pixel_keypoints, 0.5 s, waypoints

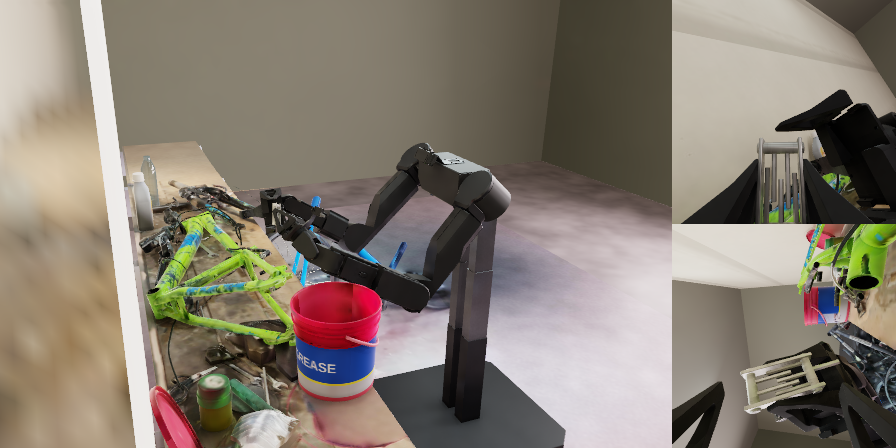R -187 -32 1840, 15 16 -98, 14 97 18, 89. L -171 -34 1814, -66 -70 29, 32 9 94, 32. Base. Camera 776, 0 -94 -34

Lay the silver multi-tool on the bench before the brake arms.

R443472533442451535448506535 L483539490453508487447509492 B500500500
